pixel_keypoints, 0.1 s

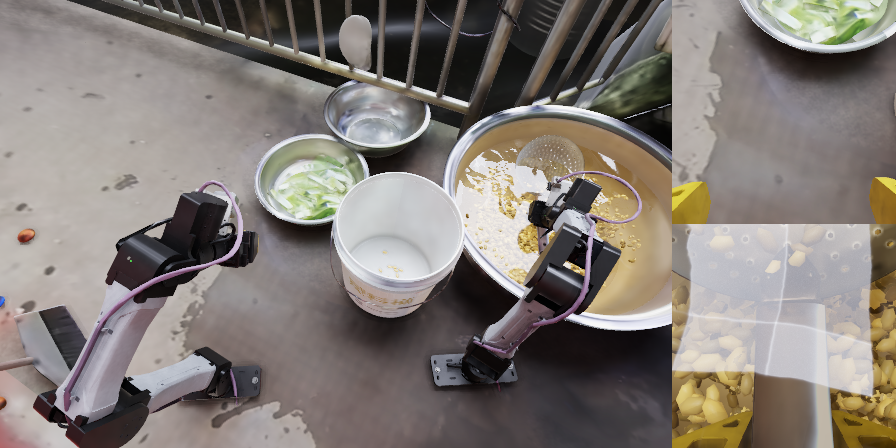R 577 -30 1030, 20 -14 97, 95 25 -16, 30. L -211 30 734, 10 -13 99, 99 10 -9, 71. Camera 896, -3 -52 -85

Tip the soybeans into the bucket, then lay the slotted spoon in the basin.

R720492499689480502717489497 L368540500419526499373519500
